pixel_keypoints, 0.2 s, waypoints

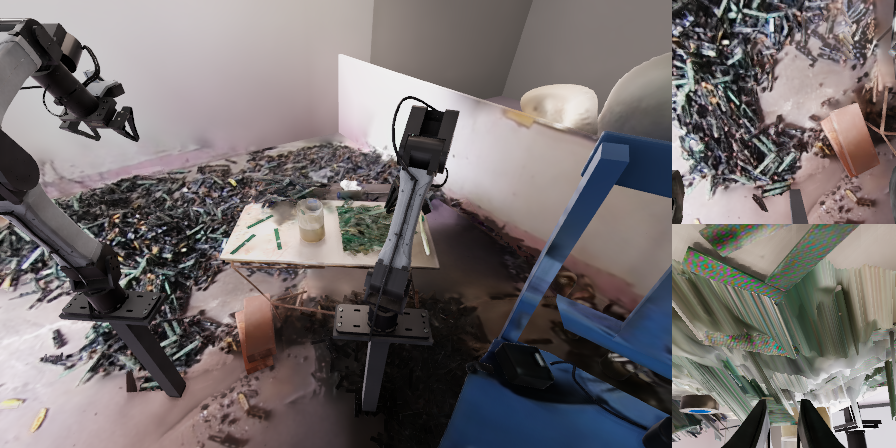R 161 -48 914, -59 67 45, 10 61 -78, 16. L -538 -215 739, 5 42 91, 100 5 -7, 98. Camera 599, 0 -78 -63

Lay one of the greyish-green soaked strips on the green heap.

R580424488551463497555477484 L240309500
